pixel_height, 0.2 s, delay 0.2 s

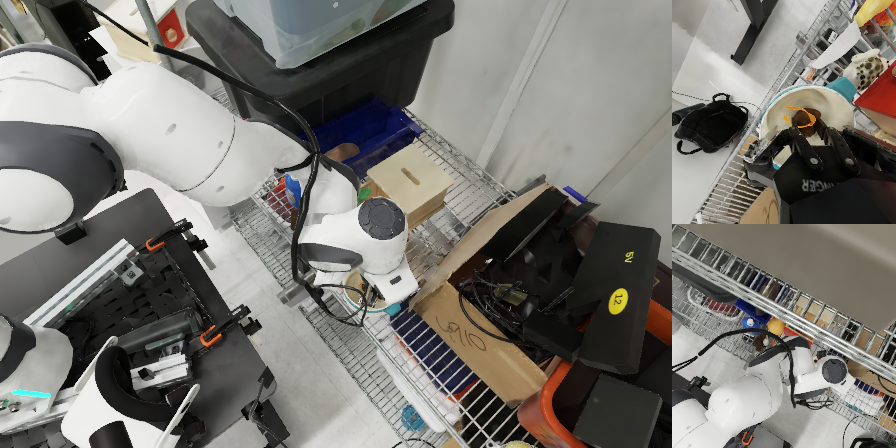R 82 832 336, 4 99 10, 26 -10 96, 37. Camera 855, 0 86 51, 100 0 0

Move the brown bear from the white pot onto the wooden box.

R369287031496501503499
